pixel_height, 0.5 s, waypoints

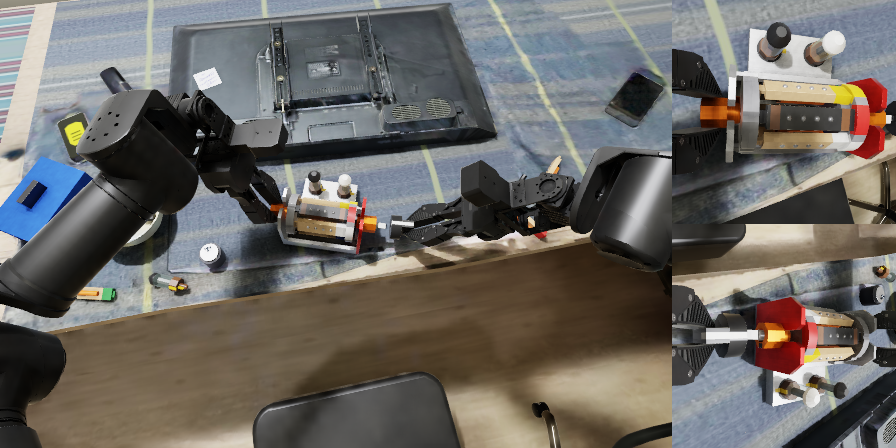R 144 634 257, -63 77 10, 13 -2 99, 14. L -121 625 294, 31 95 -7, -12 -3 -99, 29. Camera 691, 0 92 39, 100 0 0

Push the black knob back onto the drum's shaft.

R409230056501504503486 L272210062499500500471
